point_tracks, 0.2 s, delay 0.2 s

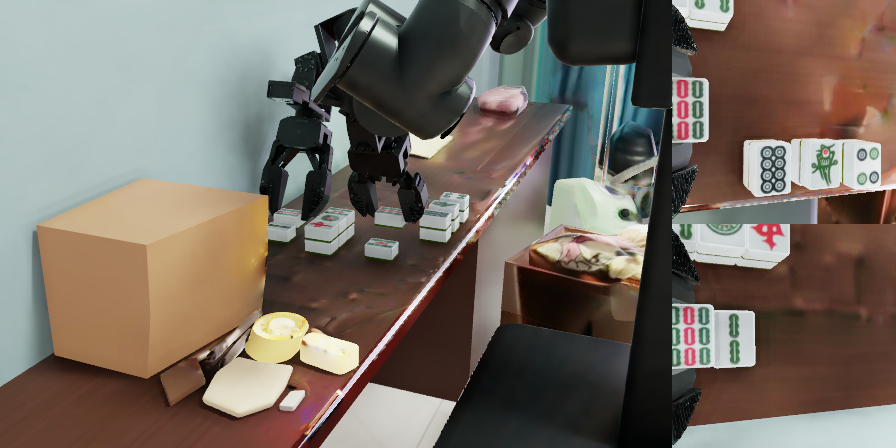R -77 -18 1330, -17 98 -11, -92 -13 36, 45. L 88 -15 1240, 18 68 71, 92 14 -36, 45. Camera 478, 0 -94 -35
0: (303.1, 145.3, 1.342)
1: (307.8, 216.0, 1.318)
2: (273.3, 211.4, 1.341)
10: (381.0, 159.0, 1.155)
11: (410.9, 217.5, 1.229)
12: (371.9, 212.0, 1.252)

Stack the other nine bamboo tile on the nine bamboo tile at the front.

0: (302.3, 128.9, 1.332)
1: (303.1, 199.5, 1.310)
2: (275.0, 195.7, 1.329)
10: (396.2, 162.7, 1.160)
11: (421.7, 220.0, 1.236)
12: (390.1, 215.7, 1.255)
